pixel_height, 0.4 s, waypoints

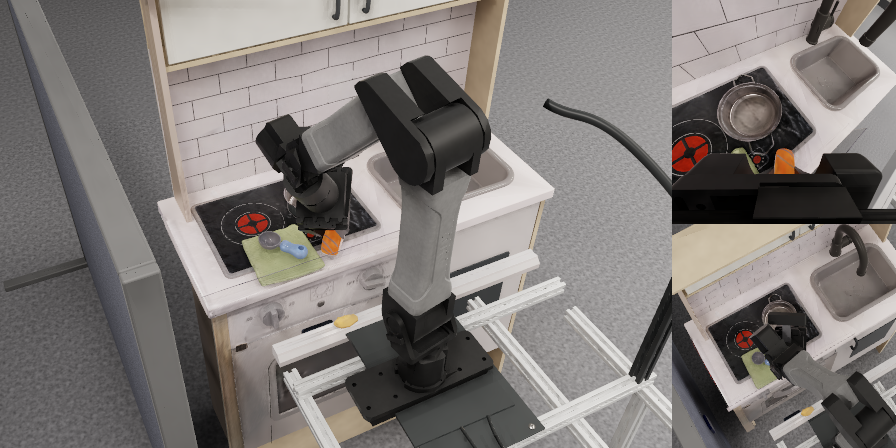R 1 814 883, 23 78 58, 97 -15 -18, 27. Camera 847, 1 67 74, 100 -1 0

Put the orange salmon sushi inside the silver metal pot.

R324198095499488502488
